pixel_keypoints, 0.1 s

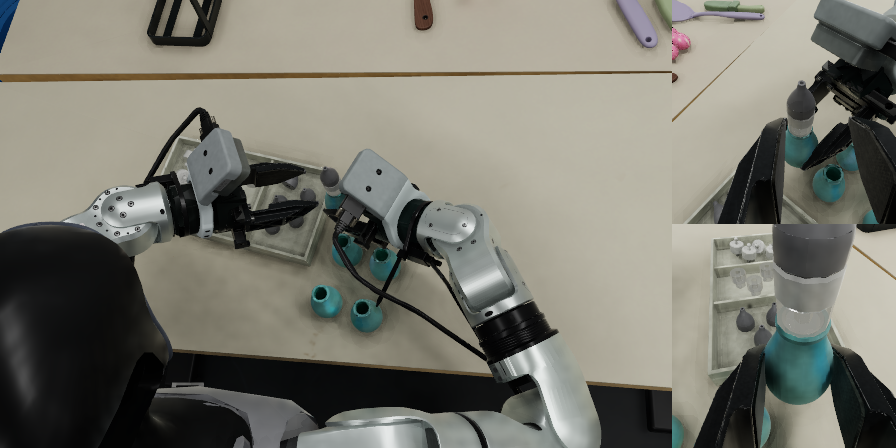R 4 -27 733, -72 -24 65, 50 -83 25, 29. L -37 -36 663, 93 -19 32, 32 85 -42, 33. Camera 742, -18 -37 -91

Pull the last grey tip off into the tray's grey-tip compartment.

R586506496495481499502460489 L366467502490468502473401504
